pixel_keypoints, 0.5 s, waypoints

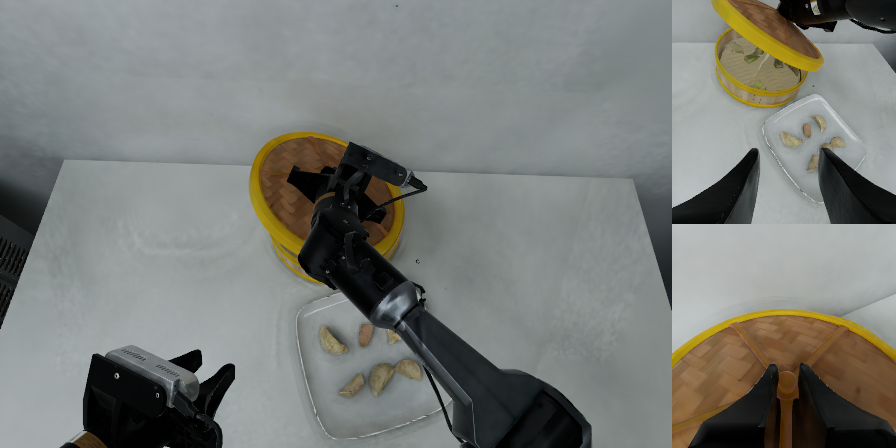R 5 -73 665, 4 -44 90, 90 40 15, 15. L -140 160 475, 47 -30 83, 88 22 -42, 40. Camera 777, -1 -43 -90

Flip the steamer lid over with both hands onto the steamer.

R489494588496431564508435555 L278836504394732506356704501
